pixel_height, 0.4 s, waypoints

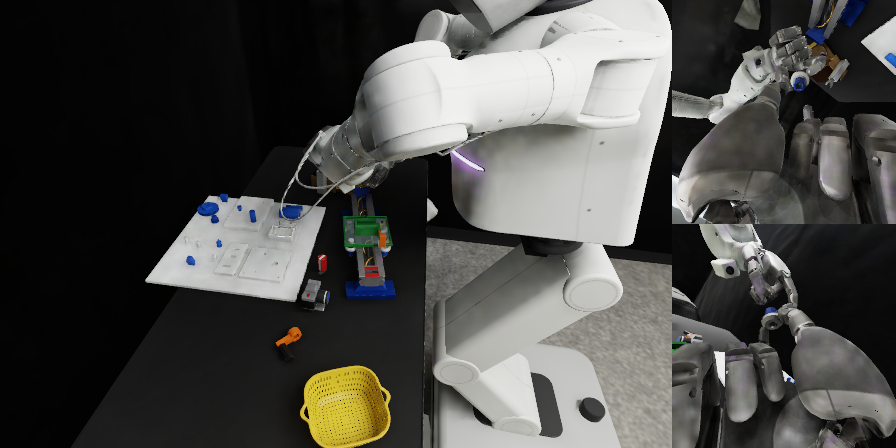R 40 513 930, -39 -59 -71, 32 -81 50, 28, tips -46 -77 197, -44 -114 198, -24 -78 97, -5 -82 91, 16 -87 80. L 19 475 895, 34 71 61, -86 -2 51, 41, tips -48 70 198, -47 119 198, -25 77 99, -5 79 94, 14 83 85. Camera 733, 0 61 79, 100 0 0

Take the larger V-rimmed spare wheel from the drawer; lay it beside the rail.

R352161221500500500472t500501500 L348159236496497505492t501503499i501497499
